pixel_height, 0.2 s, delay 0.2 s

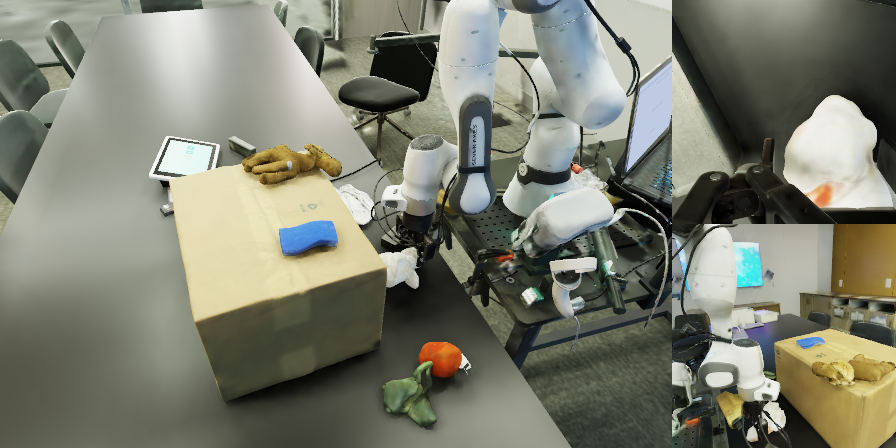R 201 810 845, 0 100 -1, 45 -1 -89, 70. Camera 845, 0 64 77, 100 0 0

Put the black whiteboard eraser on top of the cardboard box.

R413233097500487500501
